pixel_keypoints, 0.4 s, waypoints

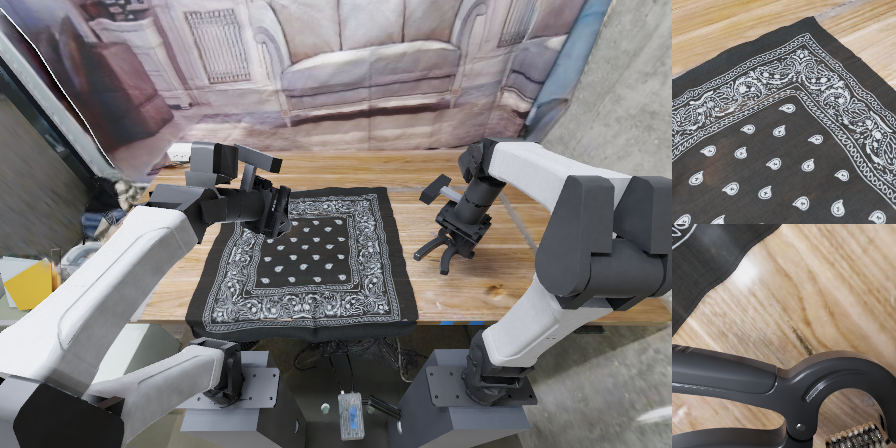R 309 64 643, -9 66 74, 67 -51 53, 18. L -126 0 596, 45 -6 89, 84 36 -40, 50. Camera 618, -2 -69 -72

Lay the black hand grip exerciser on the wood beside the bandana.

R593475500574529513579523497 L411523518469533489447507508
